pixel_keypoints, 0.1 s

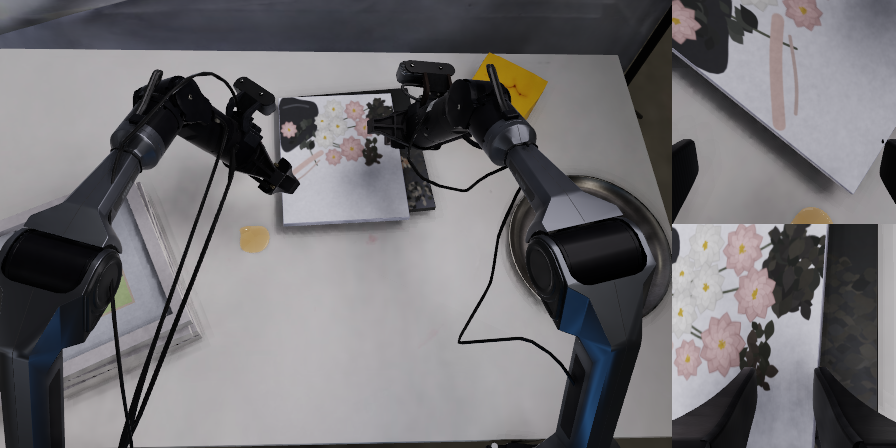R 103 -139 922, -32 5 94, 95 0 32, 31. L -103 -88 893, 45 27 85, 66 54 -52, 100. Camera 860, 4 -42 -91

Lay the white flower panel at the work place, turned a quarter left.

R602348512553370511579372509 L395366510463443509419384508
